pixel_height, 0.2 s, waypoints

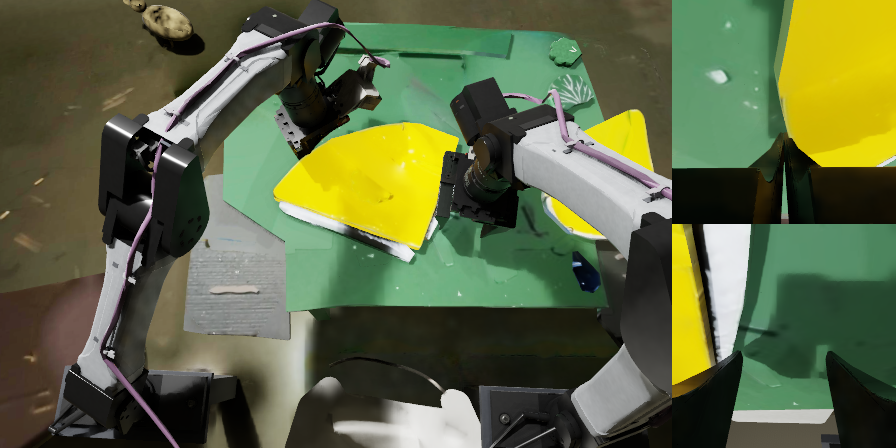R 172 725 210, -3 100 3, 98 4 -20, 63. L -81 725 336, 19 98 -10, 44 -18 -88, 0. Camera 739, -4 96 28, 100 4 0

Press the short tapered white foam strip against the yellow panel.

R470227014501499500490 L296151014502500505500
